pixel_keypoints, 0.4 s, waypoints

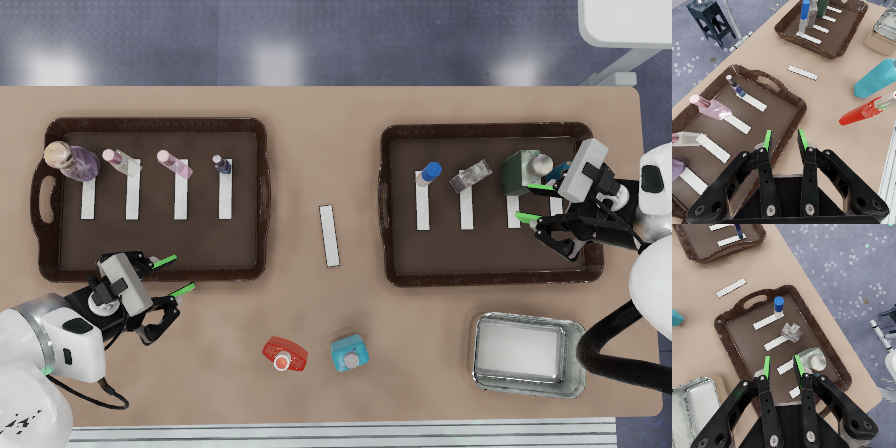R 290 -30 711, -53 -17 83, 45 -89 11, 42. L -241 79 727, 54 -30 79, 54 84 -6, 46. Camera 854, 3 -10 -99

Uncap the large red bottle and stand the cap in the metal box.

R717533476639547489657485490 L289642530374650500368586503
